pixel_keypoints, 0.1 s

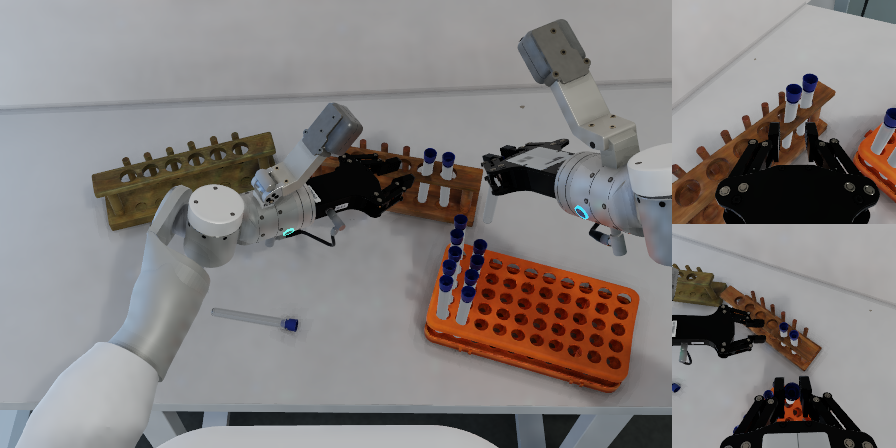R 170 -68 808, -32 -21 93, 89 -39 22, 14. L 77 -63 966, 83 -26 50, 52 70 -49, 23. Camera 878, -3 -56 -83

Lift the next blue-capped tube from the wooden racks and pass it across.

R730434506654413507669401503 L485457503575441502554403504
